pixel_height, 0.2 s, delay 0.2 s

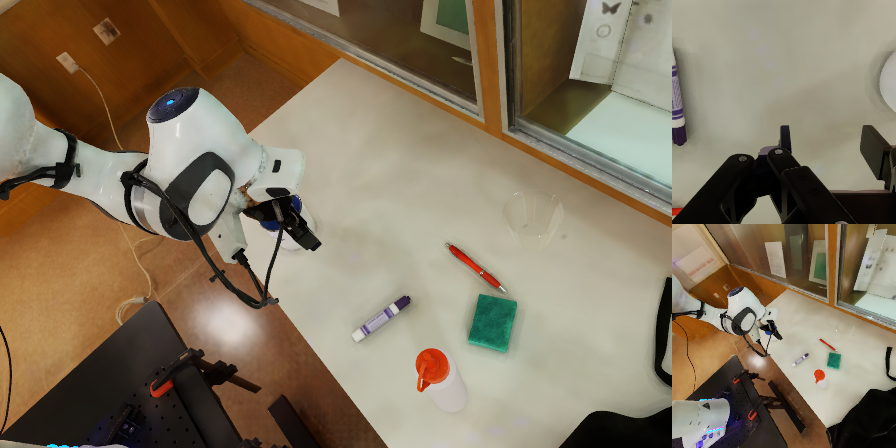R -271 605 423, 7 100 5, -55 0 84, 54. Camera 730, -28 78 56, 94 34 0

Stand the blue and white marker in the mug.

R344303088508504489501
